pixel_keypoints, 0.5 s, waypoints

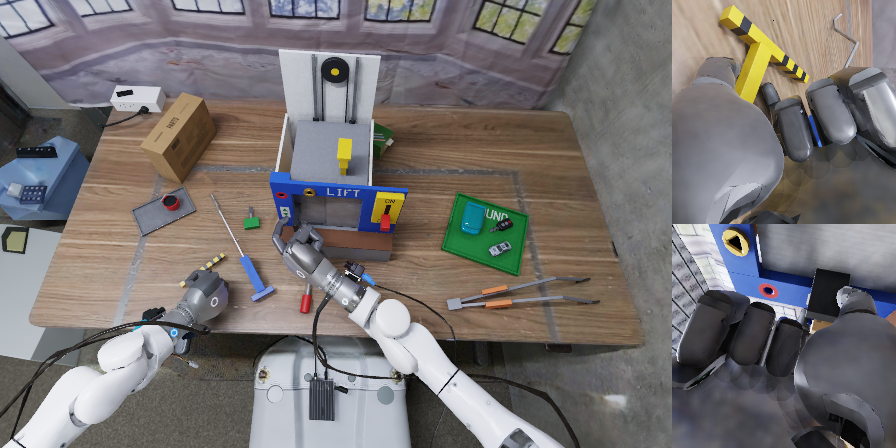R -90 -4 802, -12 -84 53, 77 25 59, 33, tips -54 -138 239, -50 -180 238, -21 -141 139, -5 -146 136, 10 -156 126. L -322 152 881, -50 -26 82, 77 -57 29, 32, tips -47 142 228, -47 184 227, -19 147 133, 2 149 132, 19 156 121. Camera 880, 2 -44 -90

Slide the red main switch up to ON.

R472607471457525473479534478i500501500 L385643443384594452361618449t500501500i500499500
